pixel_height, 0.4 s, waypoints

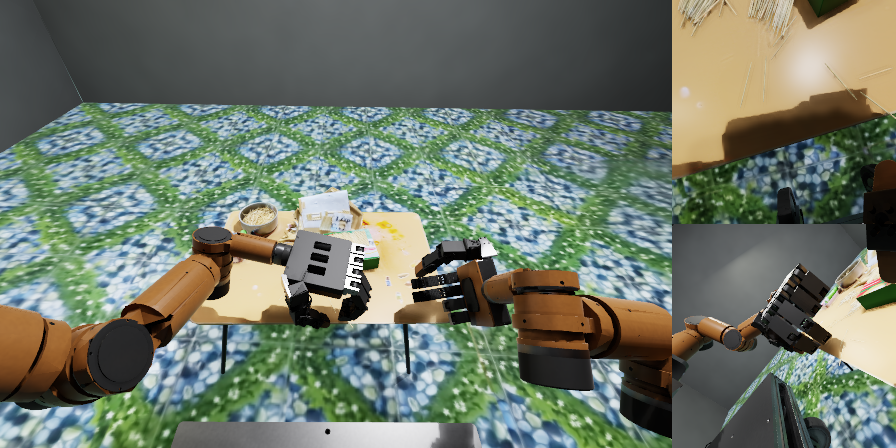R 190 565 466, -98 12 18, -11 -99 4, 25, tips -97 -80 143, -87 -103 147, -63 -118 143, -37 -90 43, -19 -109 35. L 12 606 394, -2 99 -15, 89 9 45, 31, tips -97 79 144, -92 108 142, -70 127 141, -37 90 42, -18 109 34. Base. Camera 660, 1 65 76, 100 -2 0

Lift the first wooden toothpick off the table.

R416280096500500500499t500500500i500500500r500500500l500500500 L344320041500455500499t500500500i499501499m499500499r500500500l500500500 B500500500
